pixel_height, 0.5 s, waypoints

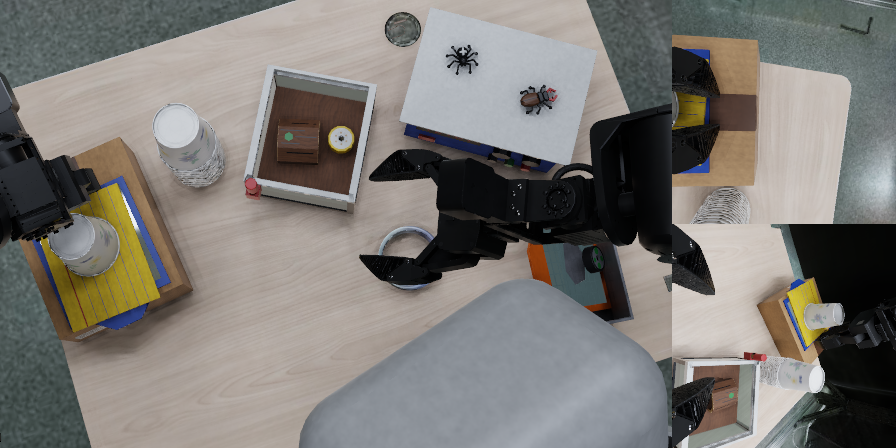R 32 1021 171, -76 64 9, 12 0 99, 81. L -322 1135 220, -9 98 19, 90 0 43, 26. Camera 1233, 0 99 16, 100 0 0

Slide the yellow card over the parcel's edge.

R365218212500500500501 L072203096499500500499
